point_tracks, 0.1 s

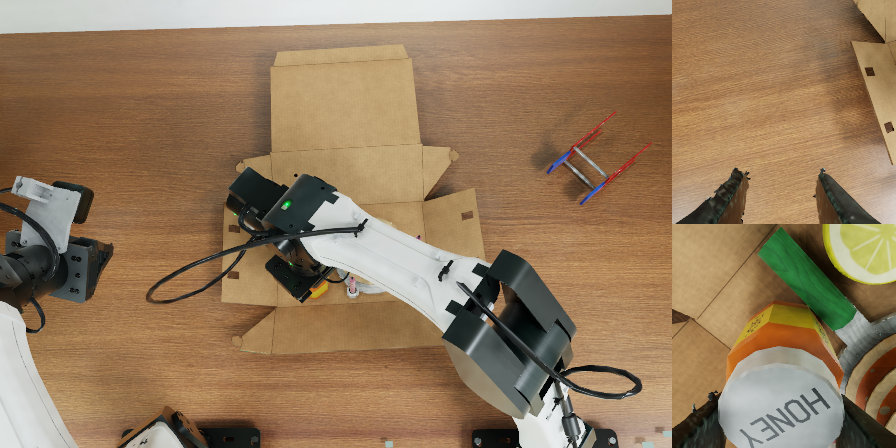R -37 71 819, 0 33 94, 69 -68 24, 49. L -309 31 709, 18 -20 96, 97 20 -14, 36. Camera 867, -3 -36 -93
0: (307.1, 248.7, 0.706)
1: (294.3, 289.0, 0.811)
2: (327.3, 256.4, 0.827)
10: (24.6, 276.1, 0.593)
11: (112.7, 253.0, 0.705)
12: (72.4, 243.7, 0.713)

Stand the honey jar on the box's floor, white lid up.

0: (307.1, 248.7, 0.706)
1: (297.1, 286.3, 0.812)
2: (324.7, 259.0, 0.826)
10: (26.4, 276.8, 0.594)
11: (114.6, 254.5, 0.705)
12: (73.4, 245.1, 0.713)
